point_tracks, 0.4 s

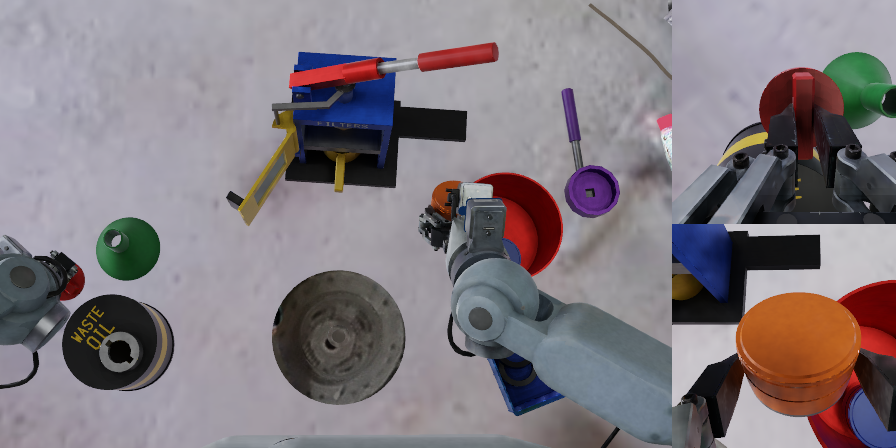R 169 -21 1201, -2 -36 93, 100 1 3, 67. L -393 79 1188, -14 0 99, 63 -77 9, 12. Camera 1329, 0 -19 -98
0: (467.8, 240.8, 1.089)
1: (423.6, 208.8, 1.200)
2: (483.9, 209.6, 1.202)
10: (42.2, 285.7, 1.069)
11: (66.7, 270.6, 1.190)
12: (51.9, 288.1, 1.187)

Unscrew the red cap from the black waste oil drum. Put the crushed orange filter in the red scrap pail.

0: (526.9, 231.7, 1.104)
1: (489.3, 218.1, 1.222)
2: (520.3, 218.2, 1.224)
10: (38.1, 285.5, 1.161)
11: (62.1, 284.3, 1.282)
12: (53.7, 294.8, 1.278)
